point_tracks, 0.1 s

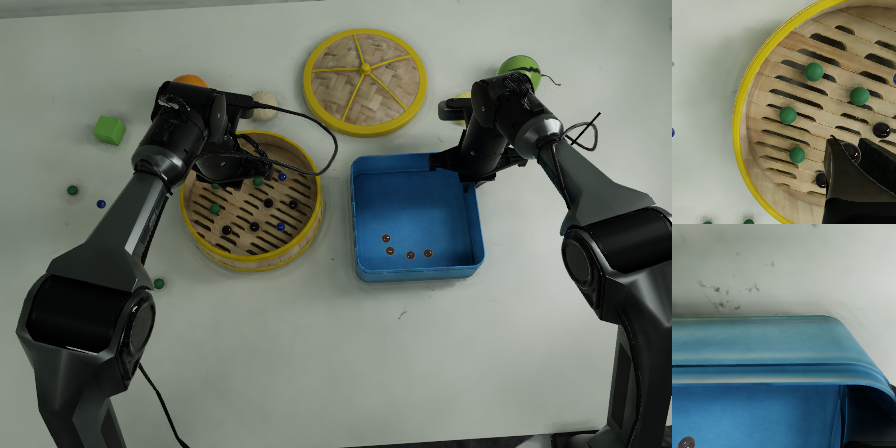R 213 -66 909, 2 43 90, 100 -5 0, 3. L -156 -65 843, 3 29 96, 98 20 -9, 15. Camera 855, -1 -35 -94
0: (484.7, 141.1, 0.800)
1: (461.4, 183.1, 0.909)
2: (475.5, 182.4, 0.909)
10: (212.5, 146.9, 0.728)
11: (242.6, 182.7, 0.841)
12: (220.2, 178.3, 0.844)

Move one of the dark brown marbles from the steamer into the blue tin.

0: (484.7, 141.1, 0.800)
1: (462.3, 183.1, 0.909)
2: (474.7, 182.4, 0.909)
10: (210.8, 144.3, 0.719)
11: (239.5, 180.5, 0.833)
12: (220.8, 176.8, 0.835)
